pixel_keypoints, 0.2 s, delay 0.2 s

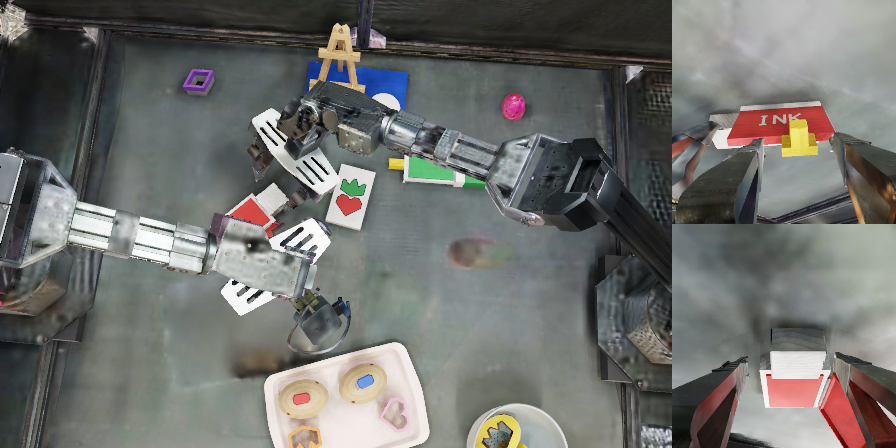R -93 -52 1030, -31 46 83, 66 73 -16, 57. L -105 44 951, -24 -3 97, -76 63 -17, 44. Camera 1015, 1 -25 -97

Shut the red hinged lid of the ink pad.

R460392513425430512458485511 L438556503407566502442524503
